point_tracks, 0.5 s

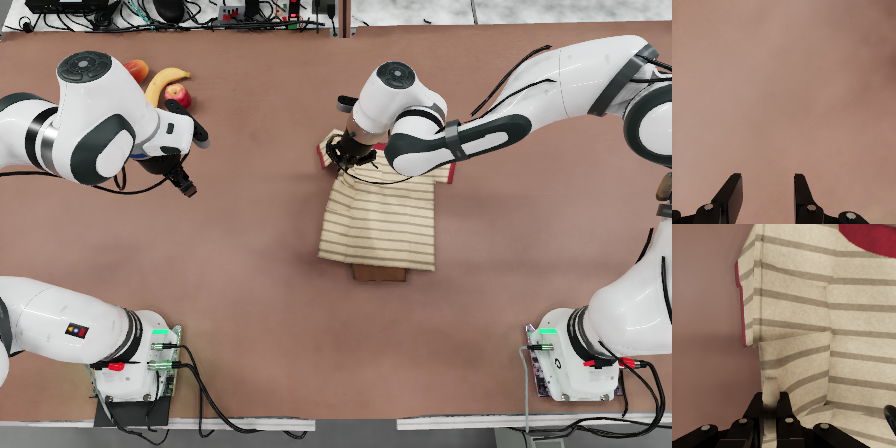R 18 -151 1049, -26 34 90, 97 11 23, 12. L -328 -84 870, 2 36 93, 68 68 -28, 39. Camera 1036, -2 -36 -93
0: (356.8, 142.2, 0.941)
1: (336.9, 165.5, 1.045)
2: (348.6, 167.2, 1.053)
10: (161.1, 156.9, 0.758)
11: (192.9, 194.3, 0.862)
12: (177.1, 176.5, 0.878)

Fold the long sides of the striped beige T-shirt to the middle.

0: (398.3, 151.2, 0.945)
1: (368.6, 171.6, 1.041)
2: (375.2, 173.3, 1.050)
10: (161.3, 156.8, 0.758)
11: (193.0, 194.4, 0.862)
12: (177.1, 176.4, 0.878)
